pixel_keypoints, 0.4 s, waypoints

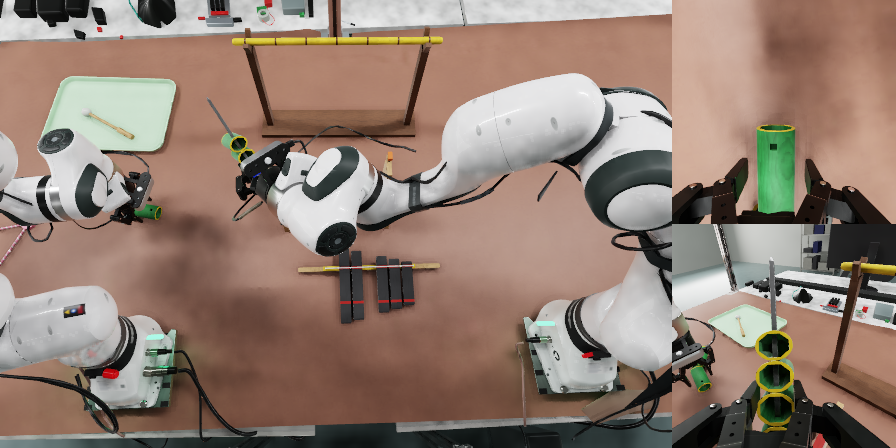R -186 -132 880, -53 -46 72, 79 -57 22, 39. L -537 -40 1112, 4 36 93, -20 92 -34, 62. Camera 1039, -2 -36 -93

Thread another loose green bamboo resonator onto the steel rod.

R439442499413414505420407495 L289453513306498513315463510
